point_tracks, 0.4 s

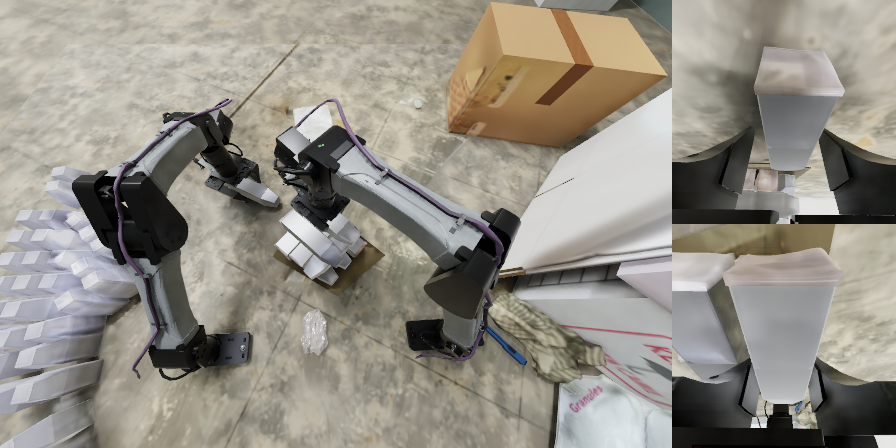R -17 -9 519, -13 28 95, 64 -71 29, 49. L -289 -114 661, -4 35 94, 42 -84 34, 78. Camera 613, 3 -37 -93
0: (335.2, 203.3, 0.405)
1: (320.8, 230.0, 0.509)
2: (337.9, 211.5, 0.529)
10: (234.0, 167.8, 0.549)
11: (257.9, 178.6, 0.678)
12: (241.2, 201.7, 0.645)

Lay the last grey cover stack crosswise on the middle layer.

0: (334.3, 206.4, 0.411)
1: (321.4, 231.3, 0.516)
2: (336.7, 215.0, 0.534)
10: (233.2, 166.2, 0.540)
11: (257.0, 179.5, 0.665)
12: (244.0, 197.3, 0.642)
